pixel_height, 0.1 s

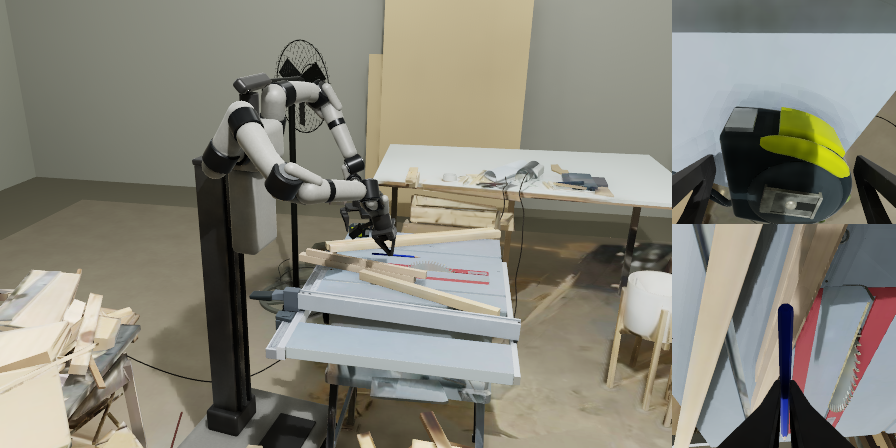R 170 727 1738, 27 96 3, 19 -8 98, 6. L 87 791 2126, -2 100 0, -97 -2 -23, 89. Camera 819, 0 34 94, 100 0 0

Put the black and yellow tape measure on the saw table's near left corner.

R393249088500501500494 L360222053497507498501
